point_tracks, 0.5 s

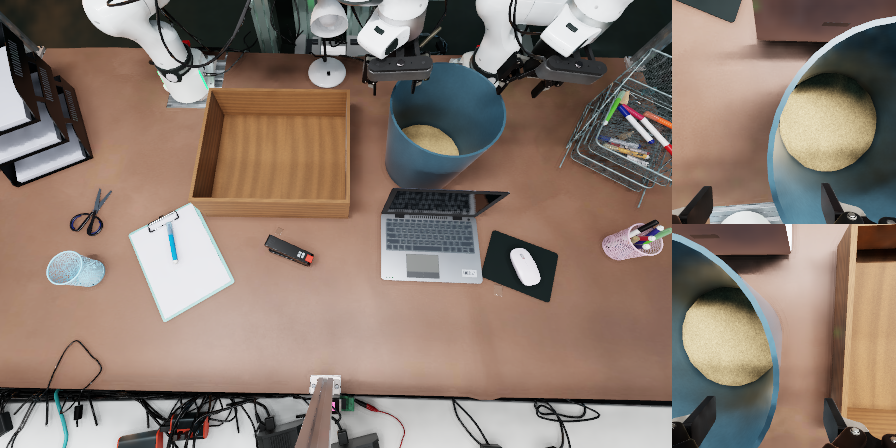R 142 -327 756, 10 32 94, -99 0 10, 89. L 440 -321 752, -10 32 94, -99 -6 -8, 89. Camera 931, 0 -32 -95
0: (397.9, 51.0, 0.643)
1: (415.8, 91.3, 0.751)
2: (371.3, 93.1, 0.762)
10: (551.8, 52.8, 0.639)
11: (493.6, 91.8, 0.748)
12: (535.3, 96.1, 0.757)

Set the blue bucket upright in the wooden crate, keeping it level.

0: (394.5, 74.6, 0.693)
1: (408.1, 109.4, 0.801)
2: (374.1, 110.9, 0.811)
10: (533.0, 77.2, 0.690)
11: (484.7, 110.8, 0.799)
12: (516.7, 113.9, 0.807)
